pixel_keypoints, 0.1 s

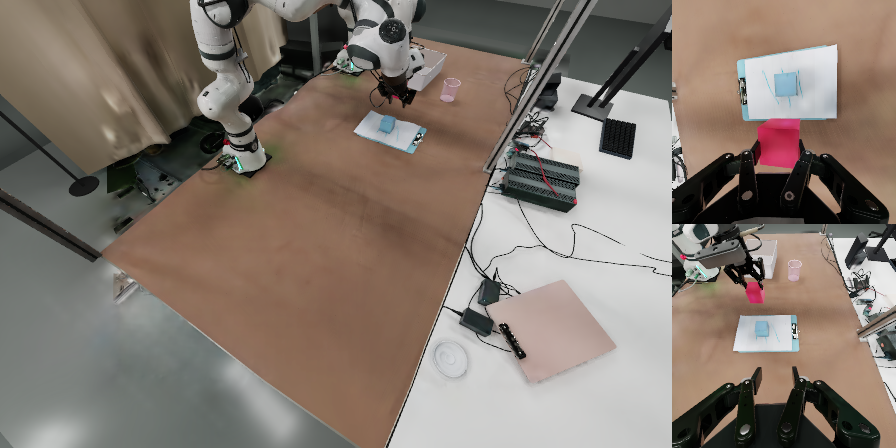R 238 -468 1031, 26 10 96, 87 40 -28, 52. L 317 -692 1329, 14 66 74, -83 -33 45, 59. Camera 898, -1 -57 -82

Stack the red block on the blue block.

R560292500551315501571324498 L562263481558302478565303492
